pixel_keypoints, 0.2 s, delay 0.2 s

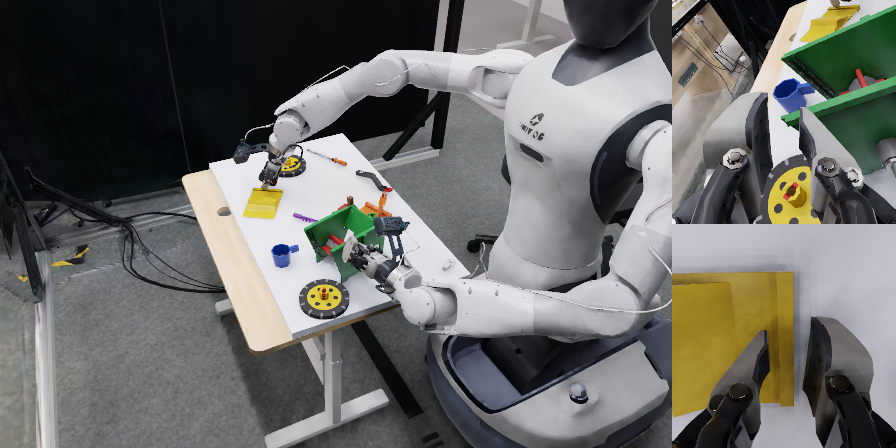R -219 -119 1647, -38 66 65, 13 -66 74, 21. L 33 48 1211, -64 -47 61, 71 -5 70, 15. Camera 971, 0 -78 -63

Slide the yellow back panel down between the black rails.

R441405504429450508430444499 L550573500519530498510532502
